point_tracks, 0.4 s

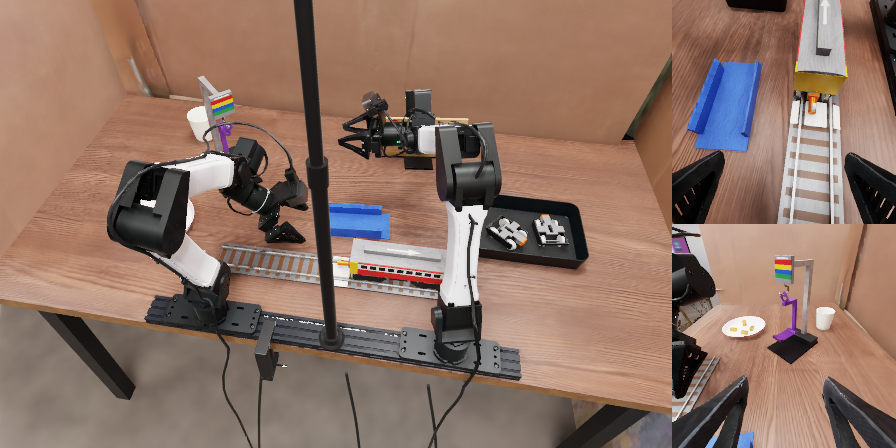R 23 -213 1124, -97 -4 24, 19 -73 66, 54. L -78 -3 1068, 76 44 48, -3 76 -65, 89. Camera 919, 0 -66 -75
0: (396.1, 134.1, 1.096)
1: (342.7, 143.9, 1.100)
2: (348.3, 125.0, 1.148)
10: (256.5, 197.8, 1.011)
11: (299.3, 241.6, 1.032)
12: (303.0, 205.0, 1.104)

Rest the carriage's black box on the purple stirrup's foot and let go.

0: (395.7, 132.3, 1.091)
1: (342.0, 142.5, 1.093)
2: (347.1, 123.0, 1.141)
10: (277.9, 203.6, 1.003)
11: (318.8, 249.8, 1.020)
12: (323.4, 213.2, 1.093)
